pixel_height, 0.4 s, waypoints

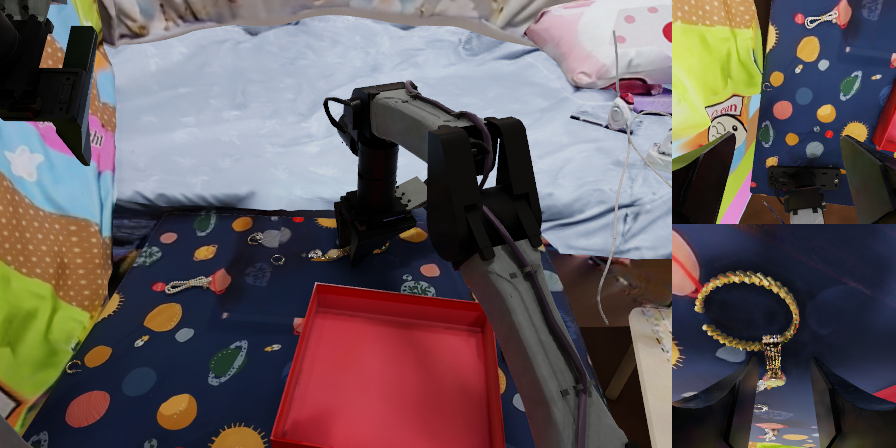R 27 536 626, 0 100 0, 36 0 -93, 43. L -285 237 426, -3 86 50, 100 3 2, 87. Camera 549, 0 61 79, 100 0 0

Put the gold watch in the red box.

R353250013500500500457 L035148312
